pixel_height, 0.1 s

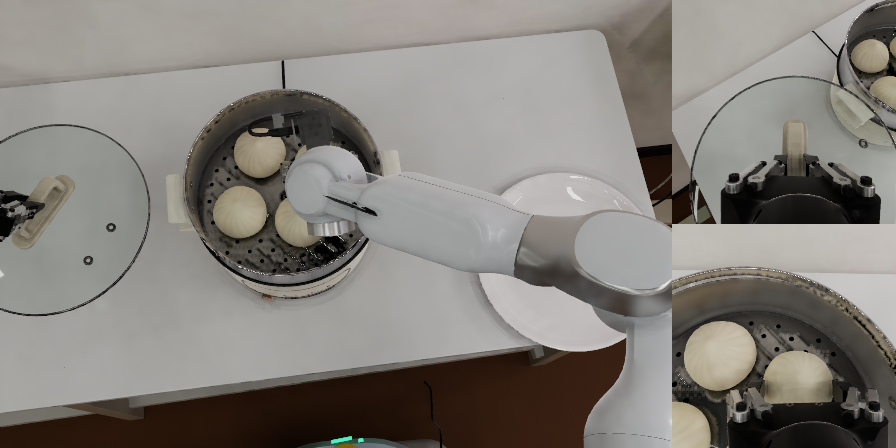R -28 1083 452, -6 89 46, 99 -1 15, 72. L -407 933 333, 23 89 40, 87 0 -50, 18. Camera 1241, 0 95 31, 100 0 0

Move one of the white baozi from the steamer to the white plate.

R318164165499500500498 L034203308500500500482
